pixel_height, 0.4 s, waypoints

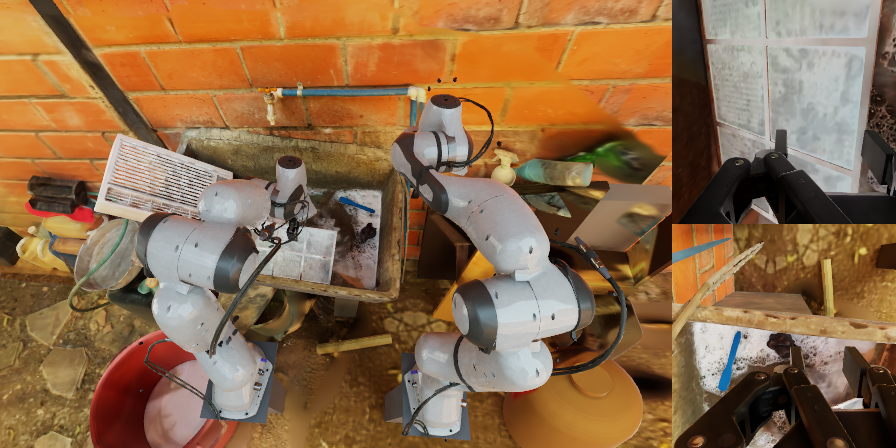R 265 901 659, 0 100 -1, -4 -1 -100, 38. L -114 1116 628, -1 100 -9, 17 9 98, 62. Camera 1240, 2 86 51, 100 -2 0

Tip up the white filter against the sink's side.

R415190339500500500501 L289248168498500501499
